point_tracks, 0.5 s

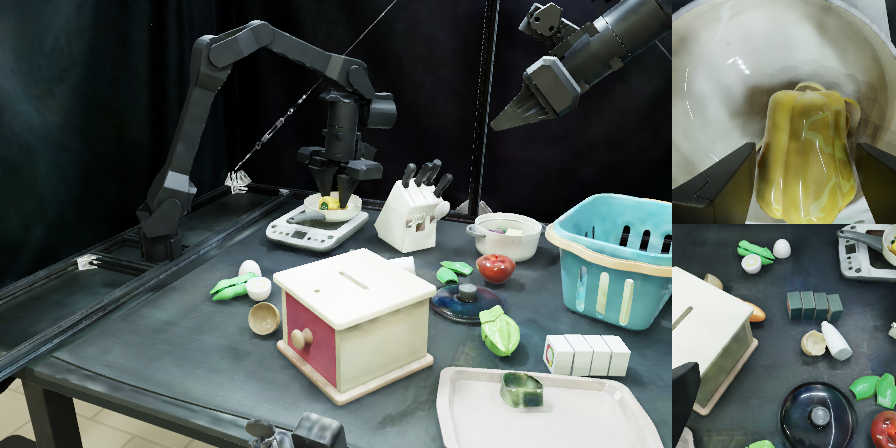R 213 -134 698, -68 51 52, 41 -32 85, 86. L -4 -49 1111, -10 96 28, 68 27 -68, 42. Camera 426, 0 -93 -36
0: (597.3, 52.0, 0.636)
1: (500.7, 123.5, 0.653)
2: (513.9, 110.1, 0.744)
10: (340.4, 138.9, 1.078)
11: (344.9, 203.2, 1.090)
12: (323.6, 195.7, 1.132)

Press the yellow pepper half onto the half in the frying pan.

10: (340.0, 139.2, 1.078)
11: (346.7, 204.5, 1.085)
12: (320.7, 195.2, 1.137)
